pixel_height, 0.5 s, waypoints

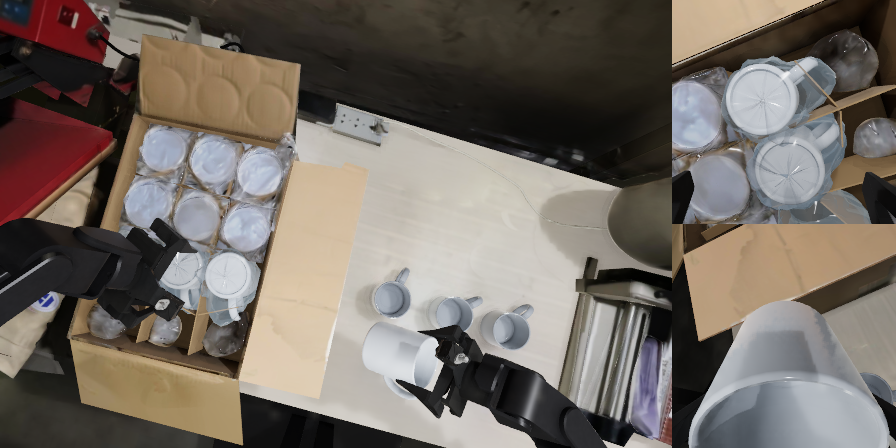R 121 750 -113, -77 60 22, 47 29 84, 81. L -254 703 16, 34 94 -10, -54 11 -83, 100. Camera 1127, 0 99 14, 100 0 0

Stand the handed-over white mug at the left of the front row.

R414374268470525445487 L169266363514524538501
